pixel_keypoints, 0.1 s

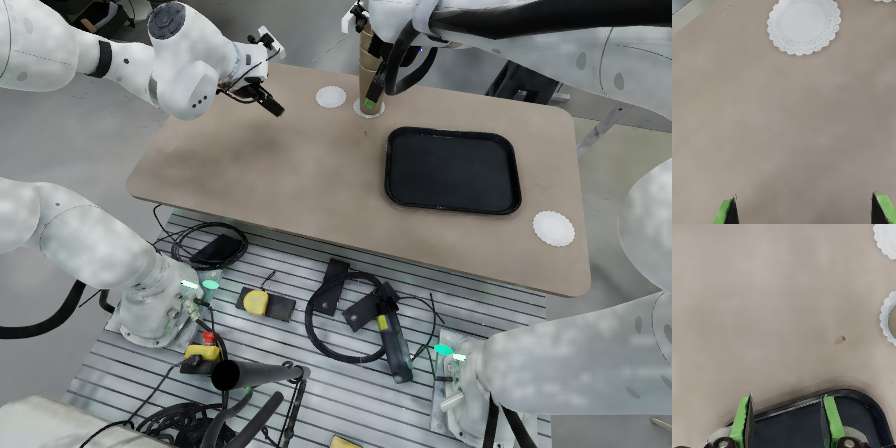R 87 -288 705, -25 36 90, 42 -80 43, 49. L -171 -322 823, 29 0 96, 68 70 -21, 87. Camera 703, -2 -45 -89

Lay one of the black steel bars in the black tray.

R551284505530368496533333504
